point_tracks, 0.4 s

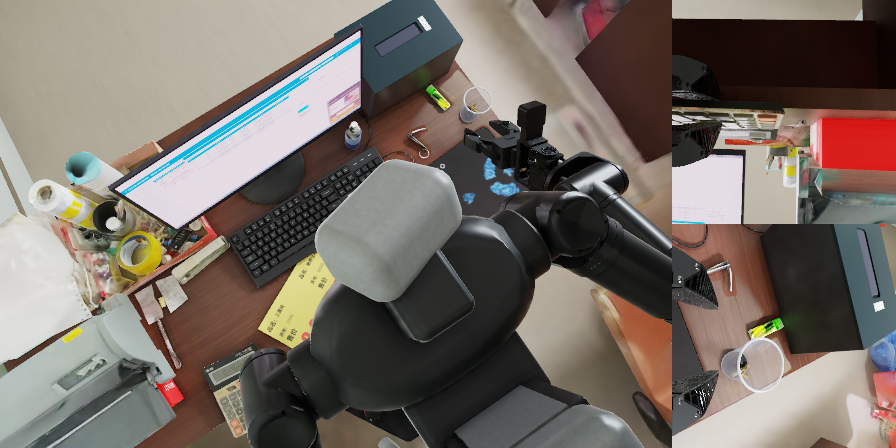R 346 -235 1183, -29 -53 80, 94 -29 15, 62. L -187 449 1163, -61 -75 25, -7 -26 -96, 18. Camera 1232, 0 -17 -98
0: (507.1, 147.1, 1.088)
1: (463.5, 131.5, 1.177)
2: (493.8, 122.7, 1.190)
10: (286.9, 456.3, 1.133)
11: (255.5, 413.3, 1.145)
12: (259.1, 411.6, 1.182)

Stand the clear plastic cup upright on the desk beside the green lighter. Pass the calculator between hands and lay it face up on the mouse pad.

0: (502.1, 154.4, 1.072)
1: (453.5, 145.8, 1.159)
2: (480.6, 136.4, 1.183)
10: (285.9, 457.7, 1.121)
11: (256.0, 413.1, 1.142)
12: (257.9, 412.2, 1.161)
